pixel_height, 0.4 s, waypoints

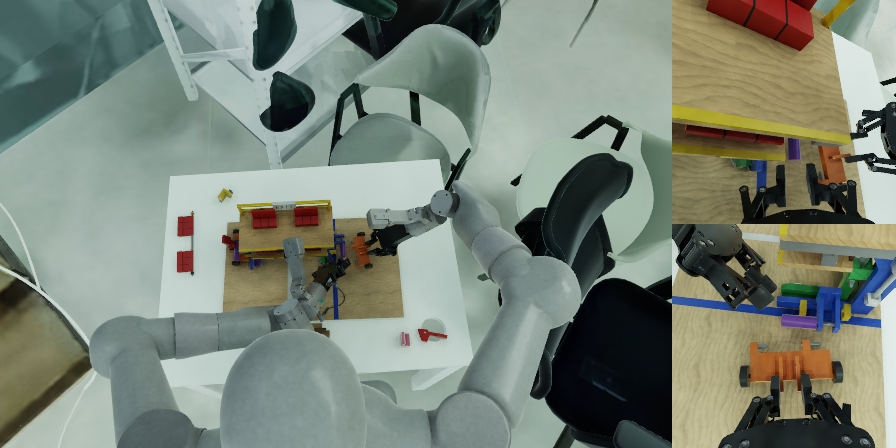R 88 1219 465, -67 73 -12, -20 -2 98, 19. L -6 1213 419, 34 59 73, 83 -56 6, 20. Camera 1278, 0 92 40, 100 1 0

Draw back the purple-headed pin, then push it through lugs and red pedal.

R369244051499510502481 L336263066500500500501
